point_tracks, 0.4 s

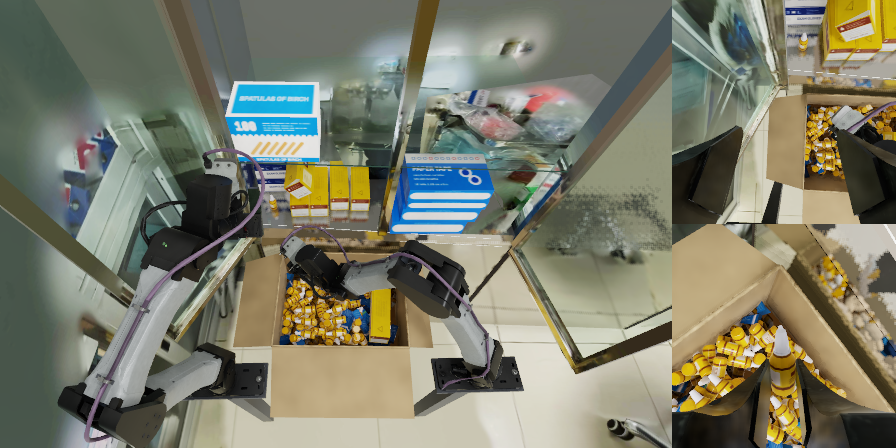R -89 128 1069, -52 -18 84, 62 -75 22, 22. L -219 -15 789, -2 -39 92, 100 1 3, 87. Camera 958, 0 -55 -83
0: (325.9, 280.2, 0.969)
1: (301.2, 273.0, 1.065)
2: (310.3, 262.0, 1.074)
10: (220.1, 240.8, 0.678)
11: (259.9, 217.4, 0.790)
12: (210.3, 217.0, 0.787)

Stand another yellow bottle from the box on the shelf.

0: (313.7, 277.3, 0.937)
1: (291.5, 250.6, 1.015)
2: (299.9, 245.4, 1.019)
10: (220.1, 240.8, 0.678)
11: (259.8, 217.3, 0.790)
12: (210.3, 217.0, 0.787)
